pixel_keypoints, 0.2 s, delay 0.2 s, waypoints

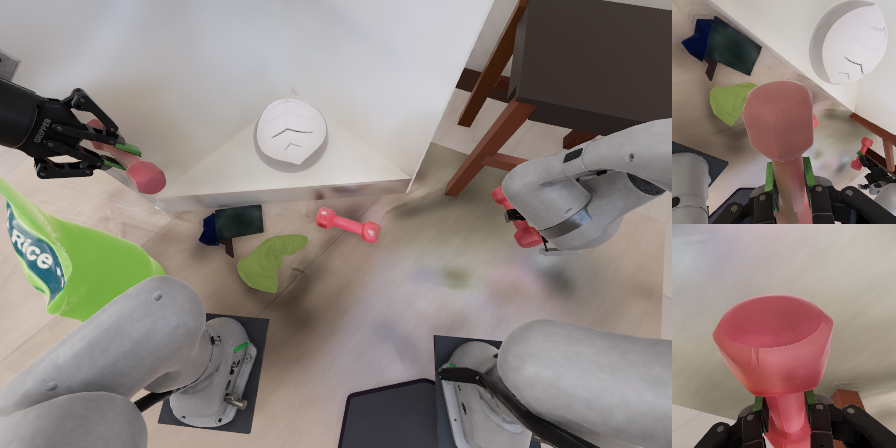R 498 -20 757, 6 16 99, -99 16 3, 34. L -341 -109 446, 44 18 88, 59 -80 -13, 27. Camera 824, -3 -37 -93

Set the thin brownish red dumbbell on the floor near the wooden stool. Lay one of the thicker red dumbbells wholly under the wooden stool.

R720482535694492530687492531 L249347624338398584331410578
